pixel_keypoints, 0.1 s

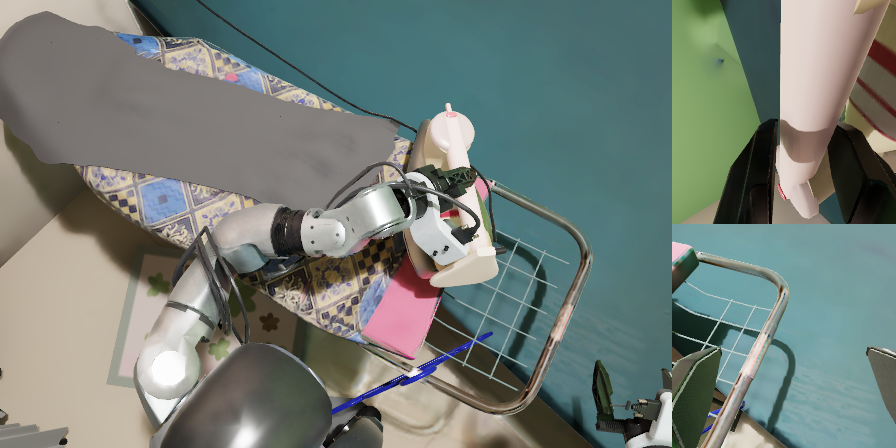R 389 195 735, 10 -72 68, 99 14 0, 81. L 168 -58 751, 72 -26 65, -56 34 76, 26. Camera 892, 0 -26 -97

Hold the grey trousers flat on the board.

R824858494758713494838730493 L589481455654453427665446450
